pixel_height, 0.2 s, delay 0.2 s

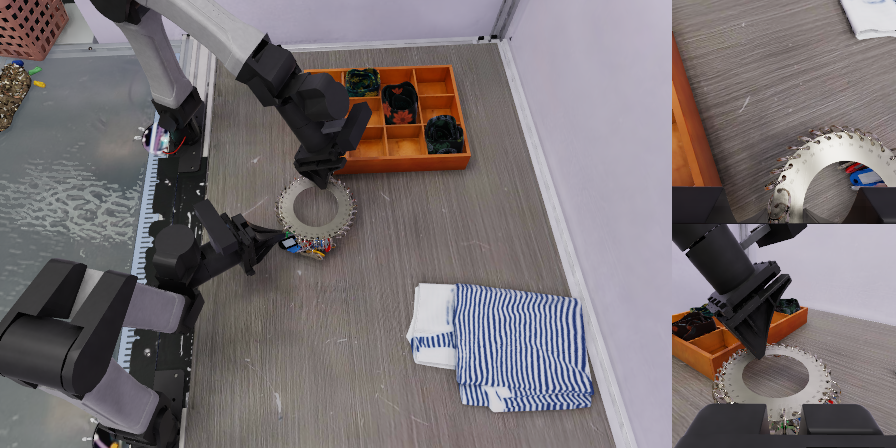R -109 766 363, 81 12 58, 59 -2 -81, 2. L -26 758 484, 47 84 -27, -34 -11 -93, 27. Camera 832, 0 89 45, 100 0 0

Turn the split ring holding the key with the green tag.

R277235071501500499498 L324180069504500500473
